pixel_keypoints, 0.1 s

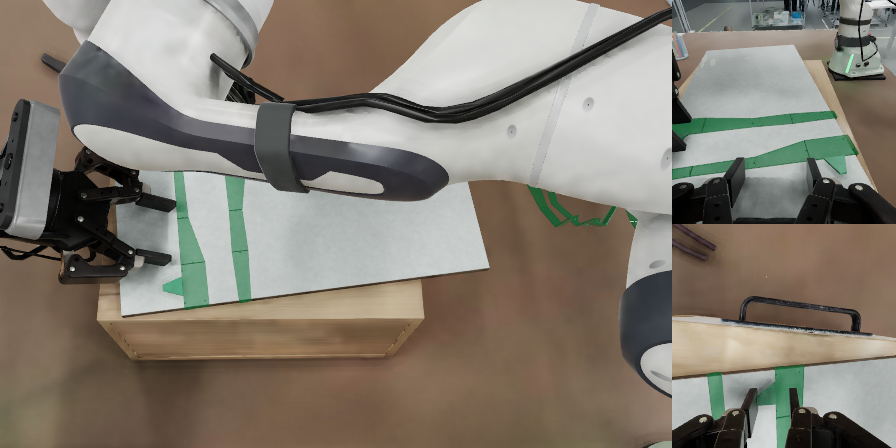R -134 -93 766, 16 33 93, 97 -21 -9, 31. L -182 9 725, 81 22 54, 1 93 -38, 57. Camera 917, 10 -38 -92

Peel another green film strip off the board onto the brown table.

R340291501361382500402368500 L208483509320573513327479510
